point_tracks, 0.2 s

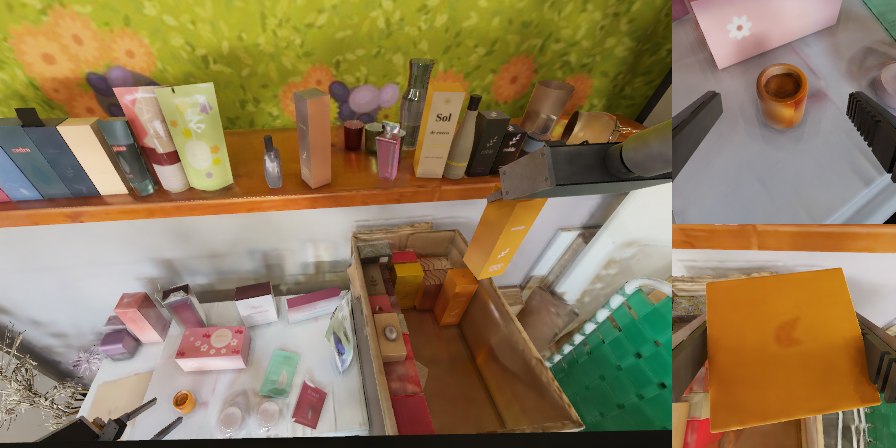R 286 -45 472, -5 11 99, 100 -7 6, 58. L -341 373 571, 37 -4 93, 89 30 -34, 66. Base. Head 0 41. Camera 724, 0 -75 -67
0: (576.9, 175.8, 0.353)
1: (489.3, 197.8, 0.470)
2: (535.2, 194.7, 0.474)
10: (92.4, 462.6, 0.460)
11: (177.9, 425.5, 0.557)
12: (147.8, 402.6, 0.586)
base: (0.000, 0.000, 0.000)
head: (0.000, 0.720)

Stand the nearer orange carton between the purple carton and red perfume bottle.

0: (595.9, 145.4, 0.327)
1: (511.0, 176.0, 0.445)
2: (534.3, 174.5, 0.448)
10: (92.4, 462.7, 0.460)
11: (178.0, 425.7, 0.557)
12: (147.7, 402.6, 0.586)
head: (0.000, 0.717)
